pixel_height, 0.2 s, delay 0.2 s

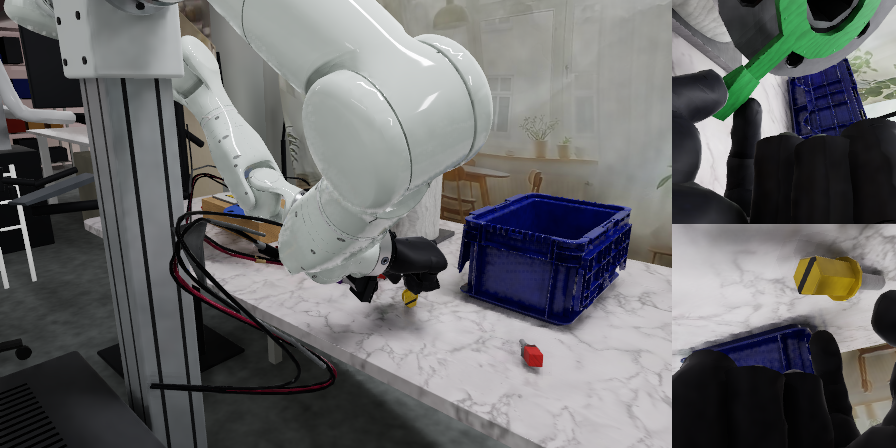R 129 320 743, 0 69 72, -100 1 0, 32, tips -19 -135 198, -7 -171 192, -30 -138 94, -13 -136 83, 2 -128 80. L 68 309 987, 57 37 73, 80 -5 -60, 14, tips -27 155 182, -17 165 176, -29 139 86, -18 136 76, 1 130 70. Camera 371, 0 29 96, 100 0 0

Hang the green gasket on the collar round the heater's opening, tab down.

R412278052500500500503t501499500i500501500 L366232057500500500486t500500500
